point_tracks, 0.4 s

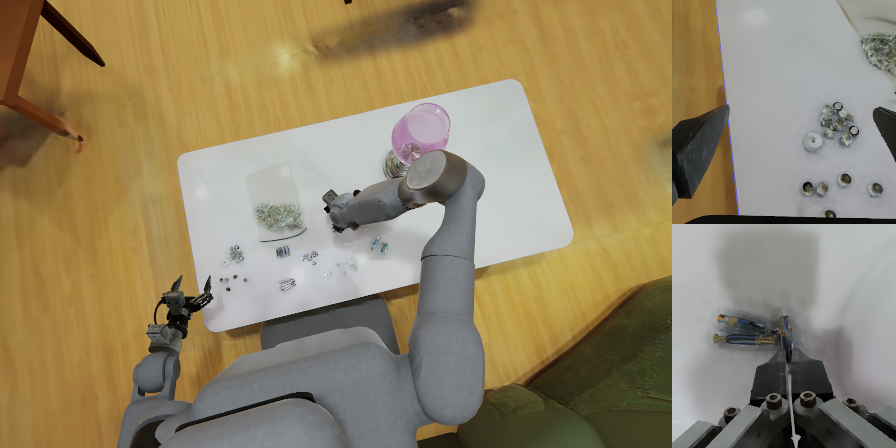R 31 5 1228, 0 15 99, 72 -69 11, 6. L -440 165 1038, 2 -70 71, 100 0 -2, 88. Camera 1232, 0 -15 -99
0: (345.4, 220.0, 1.109)
1: (341.9, 227.8, 1.226)
2: (347.0, 222.9, 1.229)
10: (182.5, 310.7, 0.953)
11: (212.9, 276.7, 1.037)
12: (178.8, 276.6, 1.039)

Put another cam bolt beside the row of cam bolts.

0: (345.4, 219.1, 1.099)
1: (342.4, 226.3, 1.217)
2: (346.3, 222.6, 1.219)
